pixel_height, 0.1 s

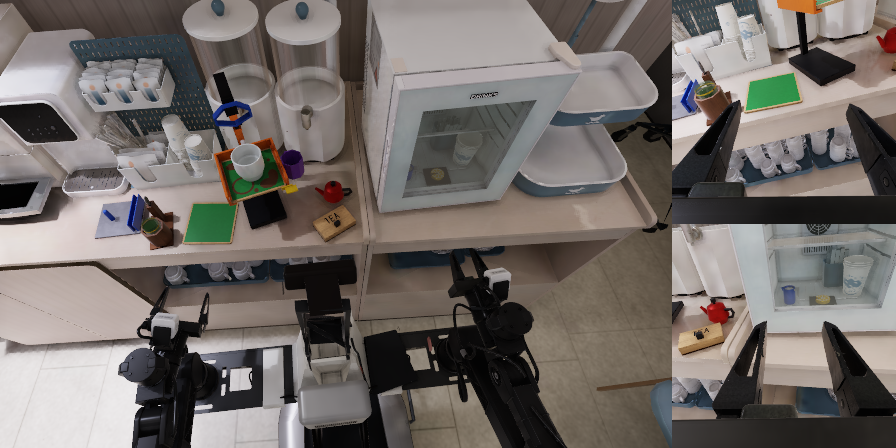R 270 712 344, -19 -3 98, 98 7 19, 43. L -343 750 270, 7 3 100, 97 22 -7, 80. Camera 917, -1 86 52, 100 2 0

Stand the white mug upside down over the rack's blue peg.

R452235240498490498483 L188282198502510515499
